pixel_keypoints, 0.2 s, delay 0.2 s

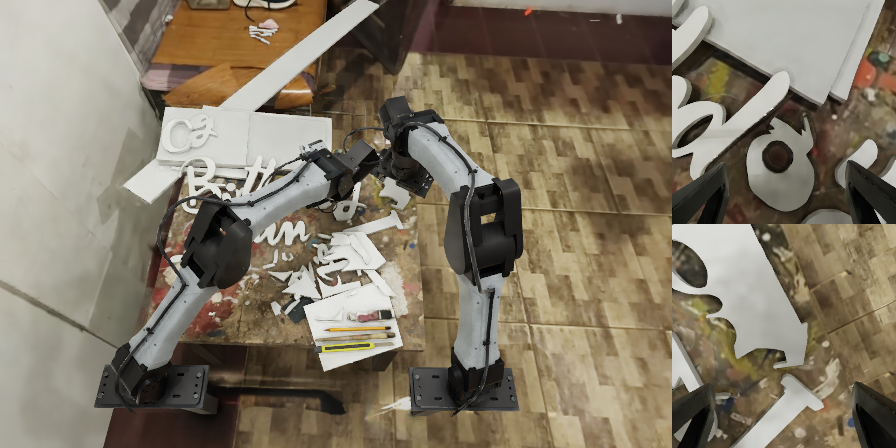R 154 -93 959, 9 31 95, 87 43 -22, 86. L -39 -94 986, -24 -11 96, 90 -41 18, 74. Camera 883, 1 -48 -88

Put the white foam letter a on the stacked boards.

R569406500544426501587456499 L494448524498435522463458517
